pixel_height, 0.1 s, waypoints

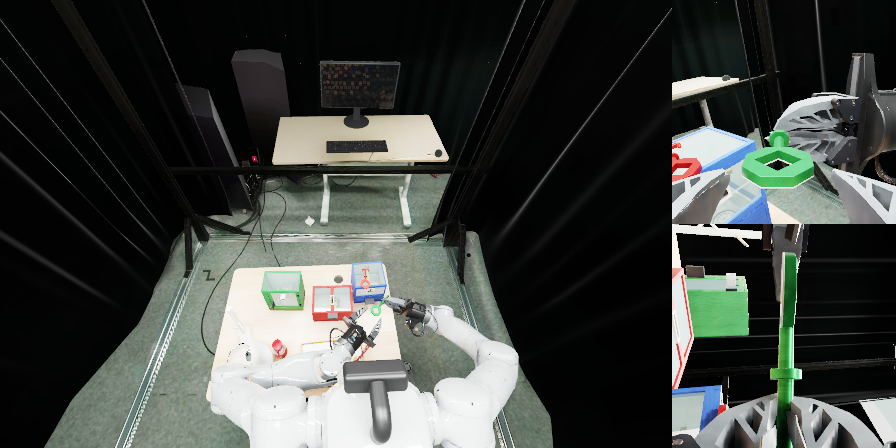R 192 1070 489, -94 -22 26, 21 -98 -4, 8. L 132 1063 420, 66 12 74, 73 15 -67, 58. Camera 1274, -1 77 64, 100 1 0

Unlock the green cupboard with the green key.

R386299204501499499492 L374312211500502501500
